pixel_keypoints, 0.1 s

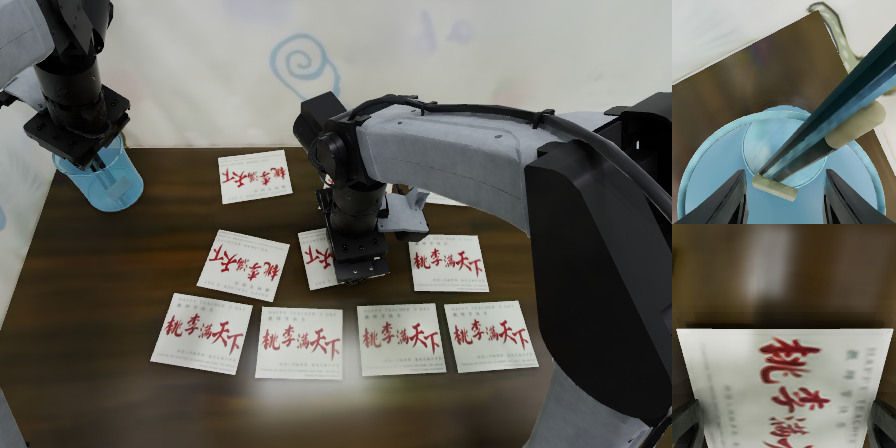R 15 36 600, -6 49 87, 23 86 -46, 89. L -334 -98 572, -36 36 86, 39 -78 49, 42. Camera 554, 5 -50 -87

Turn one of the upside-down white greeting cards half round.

R519455473501476477518574483 L238299487269358489240403495
